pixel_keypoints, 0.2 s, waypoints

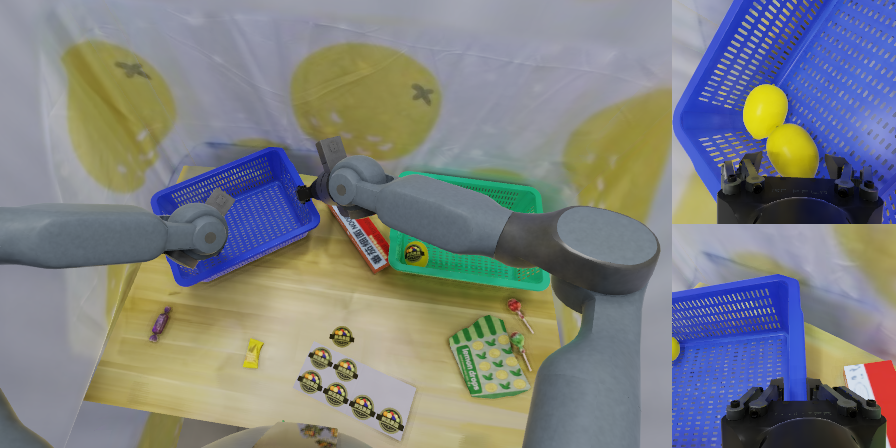R -83 -75 901, -41 -1 91, 87 -31 39, 22. L -331 37 893, -34 9 94, 80 55 24, 69. Camera 863, 0 -47 -88

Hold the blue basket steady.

R485449501463457506471453496 L364520514379537511349511513
